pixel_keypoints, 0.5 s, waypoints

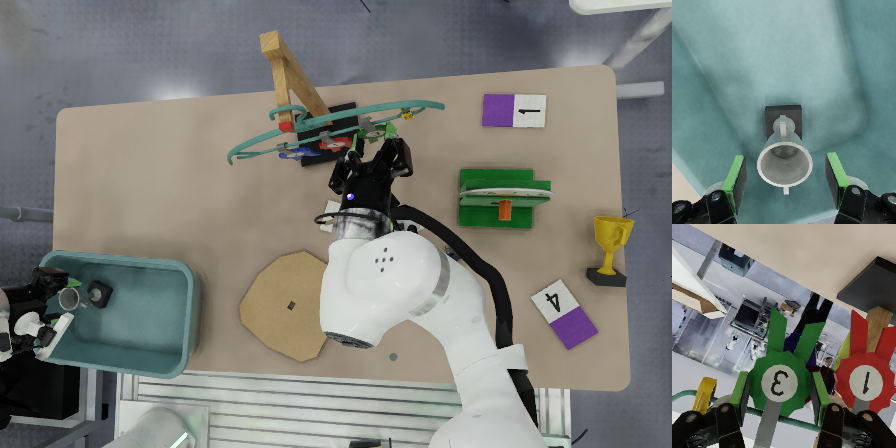R 64 -147 713, 15 -86 49, -81 18 56, 58. L -544 153 873, 19 6 98, -41 91 2, 70. Camera 860, -19 -6 -98

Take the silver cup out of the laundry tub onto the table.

R532458520550365535531375503 L185623511228642510247579509
